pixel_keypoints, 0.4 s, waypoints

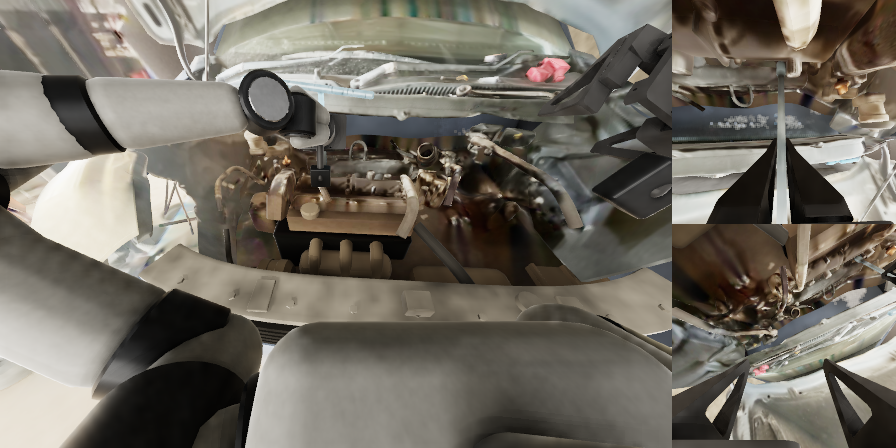R 305 -122 252, -4 -16 99, -88 -47 -11, 89. L -30 -206 489, 0 -24 97, -100 -2 0, 10. Base. Camera 158, 1 -68 -73

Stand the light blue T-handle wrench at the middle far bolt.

L485357509485373507493373507 B500500500
